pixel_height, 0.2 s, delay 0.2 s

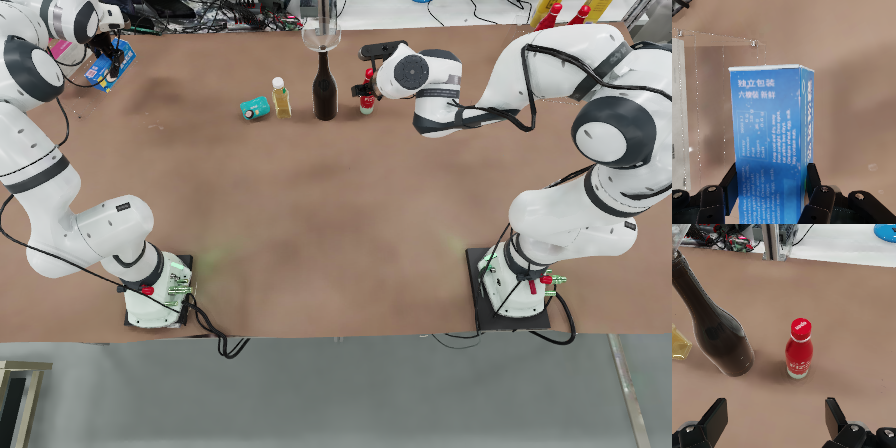R 104 905 782, -13 81 57, 97 0 23, 85. L -768 996 984, -26 96 11, 88 29 -38, 57. Camera 1158, 0 93 37, 100 1 0

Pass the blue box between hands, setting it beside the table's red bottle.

R375099257501496500499 L123069176500488501460
